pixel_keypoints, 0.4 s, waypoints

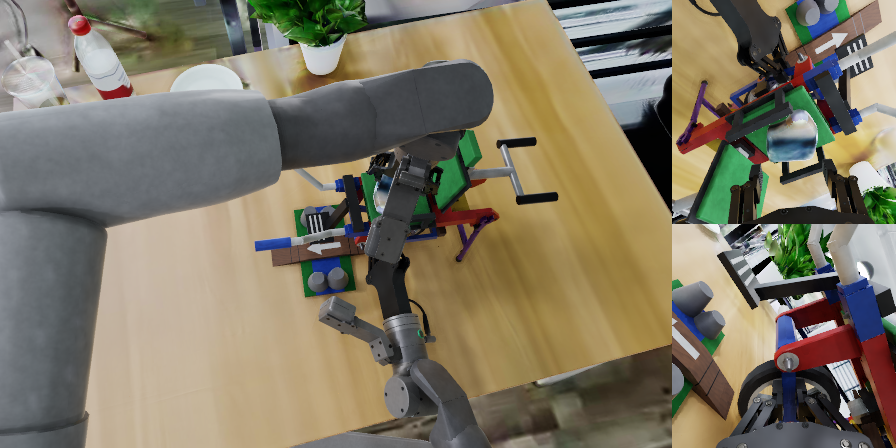R 73 25 876, -18 -89 42, 49 -45 -75, 11. L 93 -60 743, -1 19 98, -95 -30 5, 59. Camera 878, 0 -43 -90

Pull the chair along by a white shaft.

R559624500540526495546518505 L532393505525437504561431497
